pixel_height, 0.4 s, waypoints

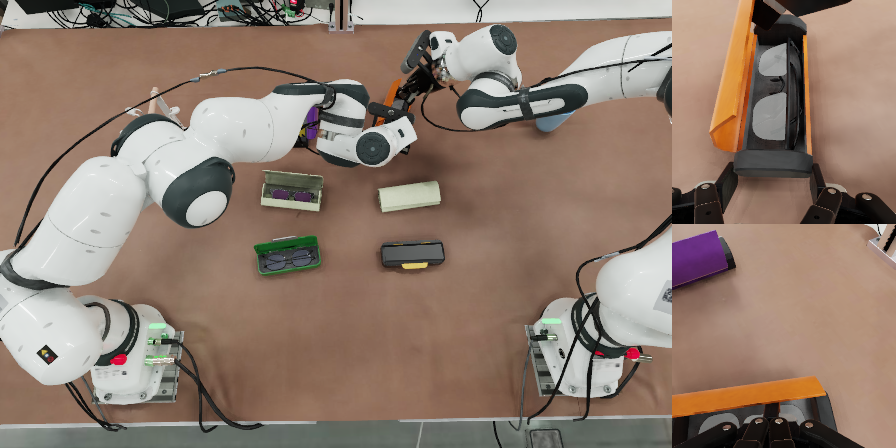R 174 945 748, -51 82 27, 46 -1 89, 0. L 142 1007 632, 21 80 56, 94 0 -34, 64. Camera 1024, -1 94 35, 100 1 0

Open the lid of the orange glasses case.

R391090086498501499500 L385139016500499500494
